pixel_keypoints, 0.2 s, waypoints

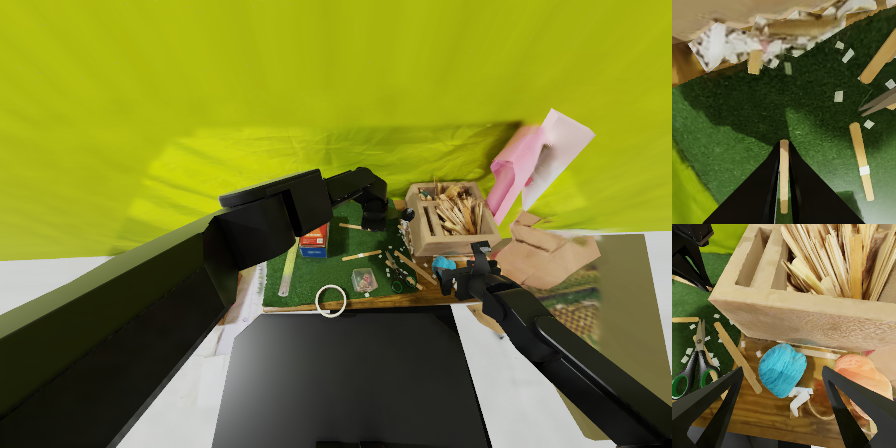R 313 116 567, -12 -24 96, 98 -16 8, 91. L 121 13 676, 14 51 85, -18 86 -49, 9. Base. Camera 605, 0 -50 -87

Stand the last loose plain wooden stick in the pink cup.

R653602501596570499637559501 L537473500538510503538502496 B500500500
